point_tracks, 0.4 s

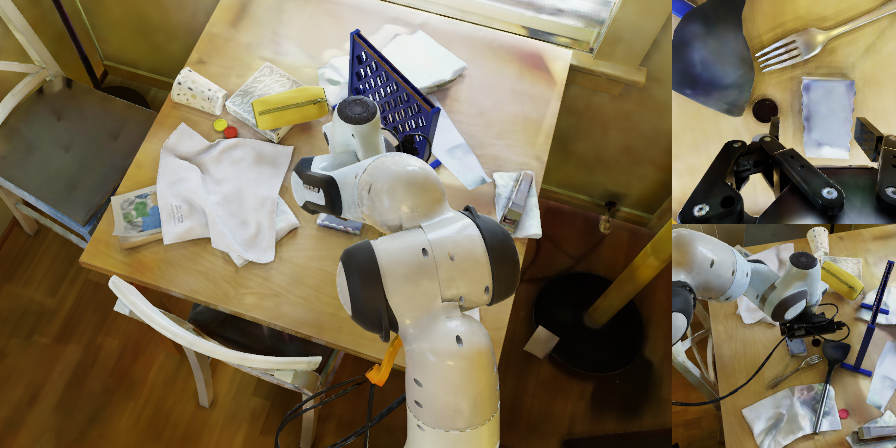R 34 -49 1479, 0 42 91, -36 85 -39, 66. Camera 1367, 0 -45 -89
0: (353.4, 173.9, 1.370)
1: (358.9, 184.5, 1.496)
2: (344.7, 218.3, 1.462)

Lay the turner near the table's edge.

0: (417.7, 183.4, 1.356)
1: (424.3, 195.6, 1.479)
2: (399.6, 224.2, 1.452)
